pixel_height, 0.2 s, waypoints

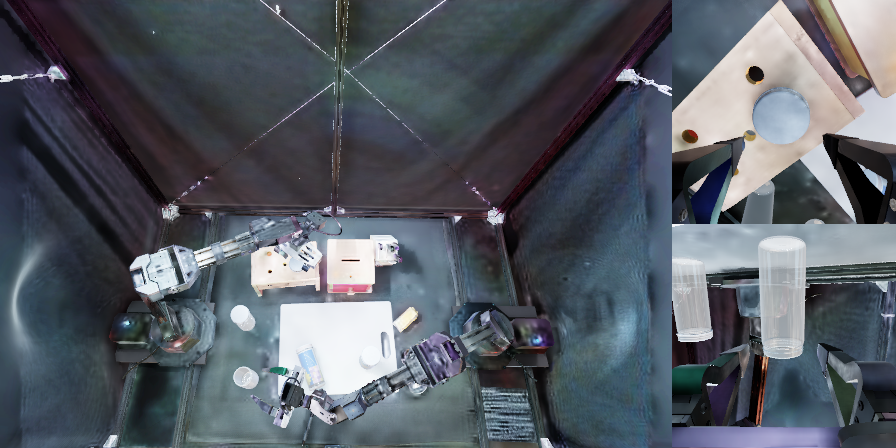R -181 1128 78, -93 18 33, -34 -1 -94, 63. L -95 1068 410, -2 100 -2, 82 1 -58, 61. Camera 1237, 2 89 45, 100 -2 0

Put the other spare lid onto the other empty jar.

R260384111500500501500 L297259179502496497501
